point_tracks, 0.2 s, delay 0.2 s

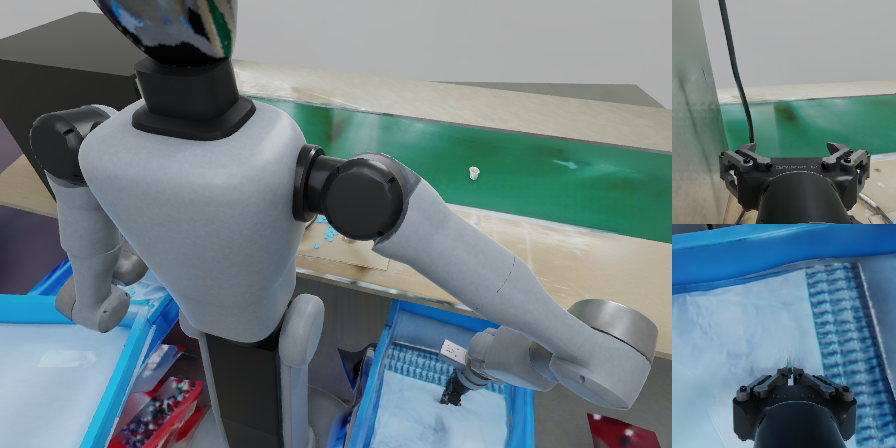R 283 471 1023, -16 66 73, 47 -60 64, 8. L -235 -215 1214, 39 -39 83, 91 29 -30, 102. Camera 862, 0 -73 -68
0: (459.6, 384.3, 0.935)
1: (440.5, 405.0, 1.014)
2: (443.5, 395.7, 1.031)
10: (239.0, 166.0, 1.114)
11: (278.6, 160.7, 1.196)
12: (245.8, 151.7, 1.232)

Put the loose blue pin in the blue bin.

0: (459.0, 390.4, 0.943)
1: (440.4, 409.6, 1.024)
2: (442.9, 402.2, 1.038)
